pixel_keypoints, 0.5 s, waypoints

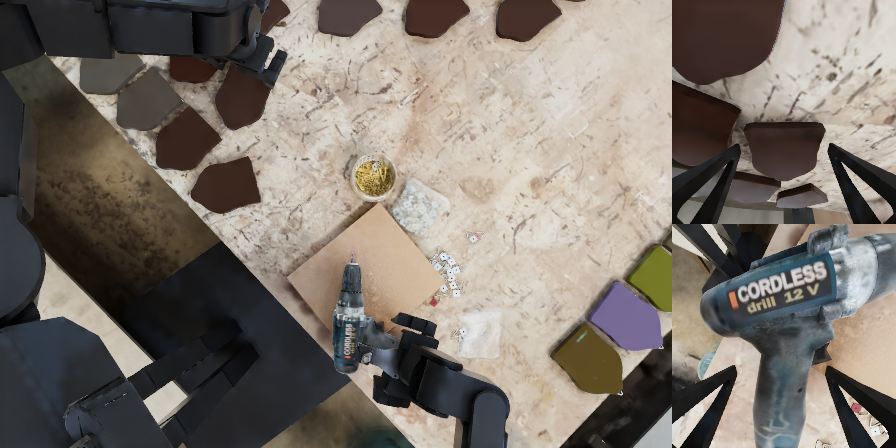R 92 222 767, -33 -2 94, 31 -95 9, 99. L -167 -283 820, -5 22 97, 94 35 -3, 99. Camera 819, 0 -10 -100

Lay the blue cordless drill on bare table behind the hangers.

R586722504540737503561639504 L401217504441294504383261503
